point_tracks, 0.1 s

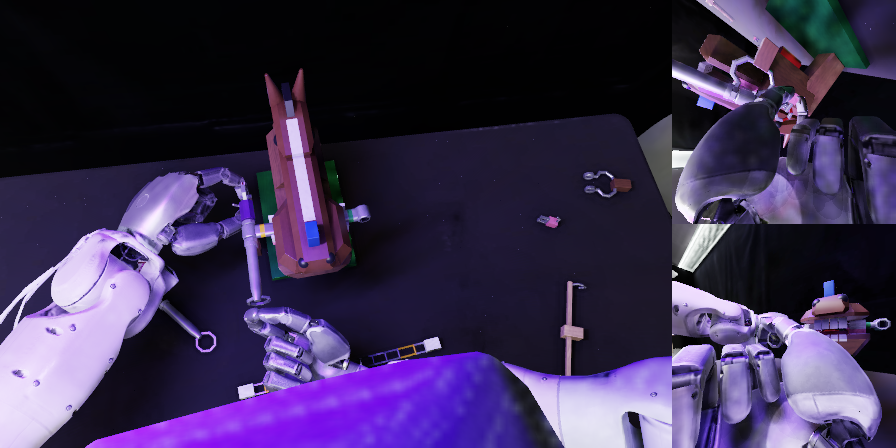R -92 103 663, -52 -67 -53, 85 -34 -40, 0, tips -41 -88 187, -40 -96 192, -27 -77 97, -7 -80 92, 12 -87 82. L -123 -28 761, 78 0 63, -24 -92 30, 8, tips -43 83 185, -42 105 191, -27 81 96, -7 82 90, 12 88 79. Camera 798, 0 -42 -91
0: (313.5, 363.7, 0.726)
1: (252.9, 311.8, 0.667)
2: (266.1, 307.2, 0.659)
3: (-0.041, -0.088, 0.187)
4: (-0.040, -0.096, 0.192)
5: (-0.027, -0.077, 0.097)
6: (-0.007, -0.080, 0.092)
7: (0.012, -0.087, 0.082)
10: (162.0, 201.8, 0.686)
11: (245.1, 194.6, 0.765)
12: (249.1, 213.3, 0.757)
13: (-0.043, 0.083, 0.185)
14: (-0.042, 0.105, 0.191)
15: (-0.027, 0.081, 0.096)
16: (-0.007, 0.082, 0.090)
17: (0.012, 0.088, 0.079)

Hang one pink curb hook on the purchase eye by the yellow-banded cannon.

0: (313.4, 363.7, 0.726)
1: (252.9, 311.8, 0.667)
2: (266.1, 307.2, 0.659)
3: (-0.041, -0.088, 0.188)
4: (-0.040, -0.095, 0.192)
10: (162.2, 201.6, 0.686)
11: (244.4, 189.9, 0.767)
12: (250.4, 217.6, 0.755)
13: (-0.045, 0.077, 0.188)
14: (-0.043, 0.109, 0.192)
